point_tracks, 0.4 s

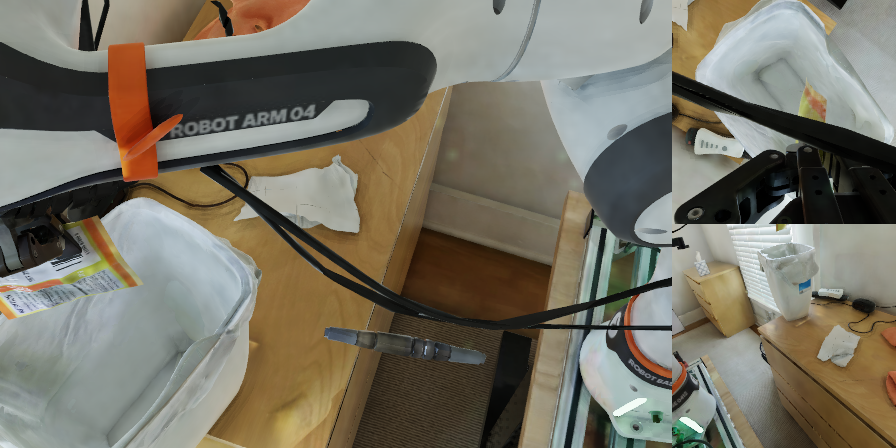R -217 12 596, 14 46 88, 26 84 -48, 9. Camera 991, 0 -50 -87
0: (-22.9, 158.0, 0.491)
1: (60.9, 223.5, 0.603)
2: (64.0, 254.9, 0.589)

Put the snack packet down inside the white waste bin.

0: (-26.6, 164.9, 0.491)
1: (57.8, 228.2, 0.604)
2: (61.4, 259.4, 0.590)
